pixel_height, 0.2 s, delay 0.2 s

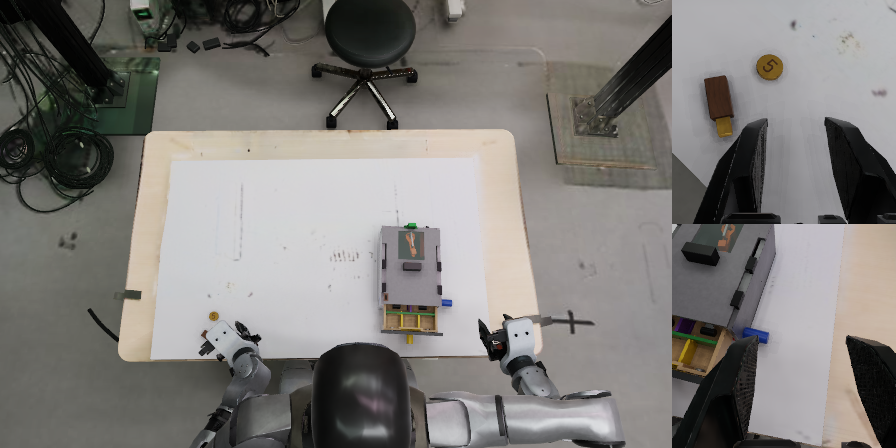R 324 951 104, -15 59 79, 98 0 19, 48. L -226 1068 100, -42 70 57, 74 -10 67, 32. Camera 1115, 1 95 31, 100 -1 0

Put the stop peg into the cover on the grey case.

R493321164500500500499 L225339046498485508499
